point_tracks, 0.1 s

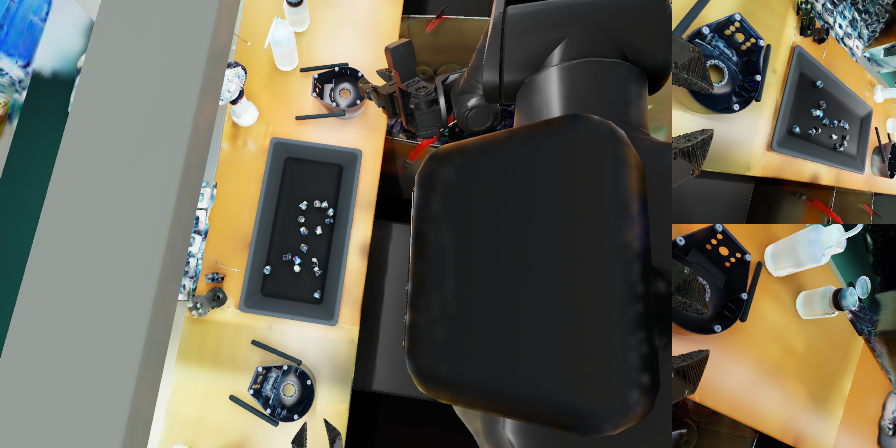R 85 -348 988, -35 -55 76, 89 -44 9, 34. L -41 400 830, -13 -62 77, 99 -17 3, 35. Camera 1014, 0 -19 -98
0: (394.9, 93.0, 0.897)
1: (361.8, 82.1, 0.986)
2: (381.9, 72.7, 0.990)
10: (321.8, 492.4, 0.737)
11: (329.1, 422.5, 0.831)
12: (302.0, 427.5, 0.829)

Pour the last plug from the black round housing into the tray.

done
